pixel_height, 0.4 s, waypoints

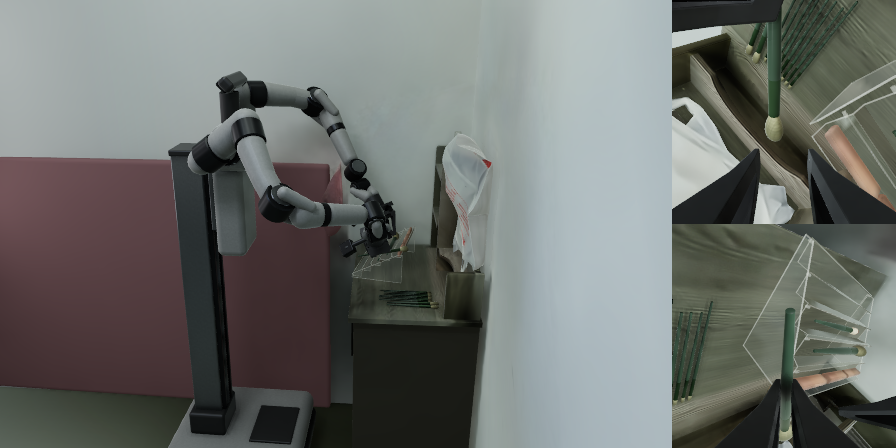R 128 724 1726, 12 75 65, -31 -59 74, 7. L 179 691 1801, 46 76 -46, -35 63 70, 30. Camera 865, 0 34 94, 100 0 0

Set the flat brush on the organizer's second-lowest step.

R377249148503499500493 L390235174499504499502
